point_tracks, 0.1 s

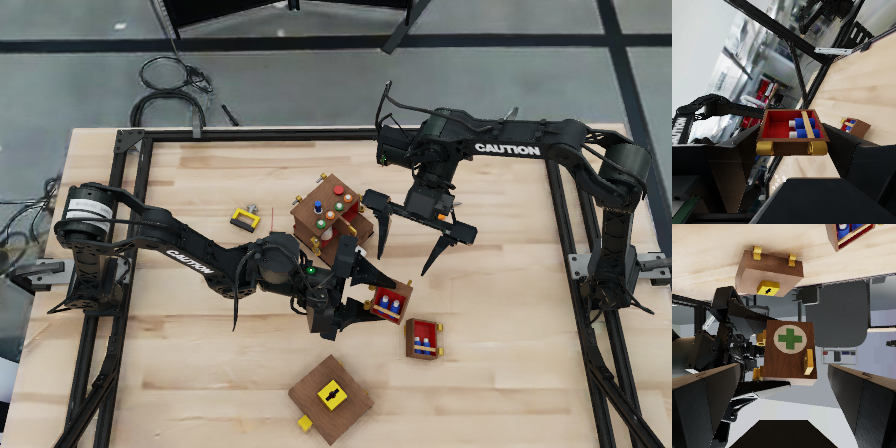R 108 60 892, -36 93 -2, 92 35 -19, 70. L 76 120 878, 97 22 -4, -15 78 61, 66. Camera 1022, -1 -42 -91
0: (428.9, 191.7, 0.895)
1: (376.6, 250.9, 0.901)
2: (429.0, 271.0, 0.884)
10: (310.5, 282.3, 0.883)
11: (378.6, 317.6, 0.904)
12: (389.5, 279.7, 0.852)

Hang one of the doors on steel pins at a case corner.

0: (429.9, 194.3, 0.896)
1: (377.1, 253.0, 0.900)
2: (429.9, 273.5, 0.880)
10: (310.5, 282.4, 0.883)
11: (381.0, 309.1, 0.892)
12: (386.8, 289.1, 0.865)
